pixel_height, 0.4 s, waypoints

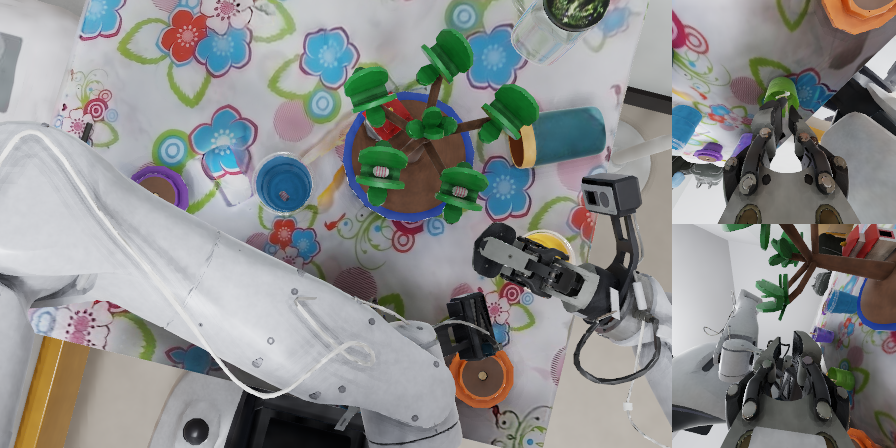R 166 663 19, -91 -15 39, -8 98 19, 15. L 64 778 -104, 0 100 1, 24 1 -97, 3. Camera 849, 2 100 6, 100 -2 0

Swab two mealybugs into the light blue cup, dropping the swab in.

R486246186500500500501 L380349135501501499497
